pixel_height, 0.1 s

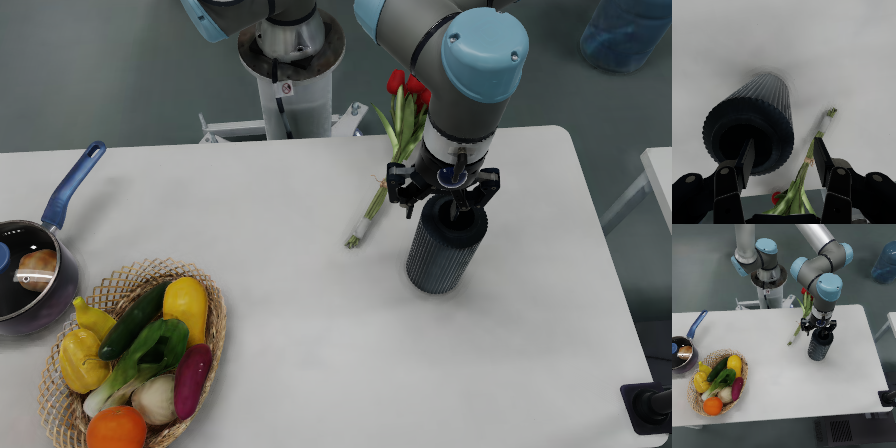R 138 652 366, 0 100 1, -100 0 7, 59. Camera 858, 1 88 47, 100 -1 0

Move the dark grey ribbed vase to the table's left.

R428220178500500500501
